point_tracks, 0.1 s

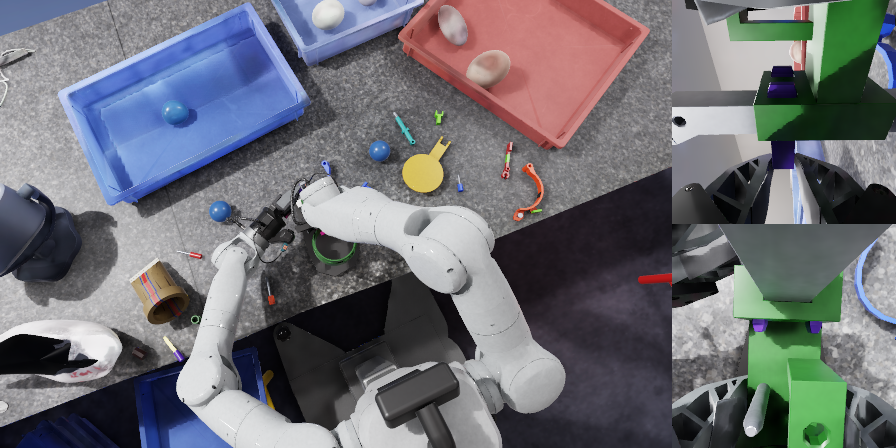R -38 -6 1160, -8 11 99, 87 -48 12, 44. L -101 -94 1159, 62 -76 19, -2 23 97, 14. Camera 1257, 0 -24 -97
0: (324.1, 215.6, 1.041)
1: (311.2, 227.4, 1.156)
2: (332.2, 215.8, 1.164)
10: (268.7, 222.9, 1.136)
11: (298.6, 190.6, 1.176)
12: (297.7, 186.7, 1.143)

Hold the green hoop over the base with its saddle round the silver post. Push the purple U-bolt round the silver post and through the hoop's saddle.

0: (324.1, 215.6, 1.041)
1: (318.5, 223.4, 1.158)
2: (325.1, 219.8, 1.161)
10: (269.5, 224.4, 1.135)
11: (299.2, 191.3, 1.167)
12: (298.7, 189.0, 1.148)
